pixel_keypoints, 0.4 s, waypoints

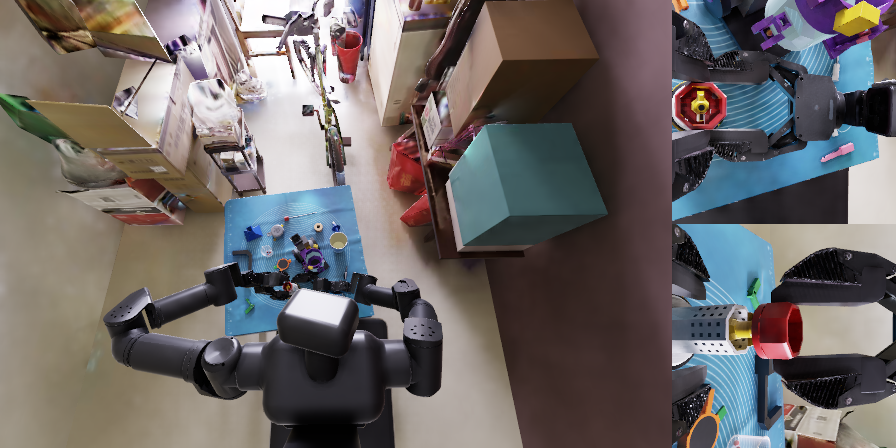R -200 293 1260, -96 9 25, 0 -94 35, 58. L -205 266 1188, 51 30 81, 1 94 -35, 41. Camera 1341, -1 -35 -94

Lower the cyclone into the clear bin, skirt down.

R481596501455604506456591495 L432588500452598506452590494
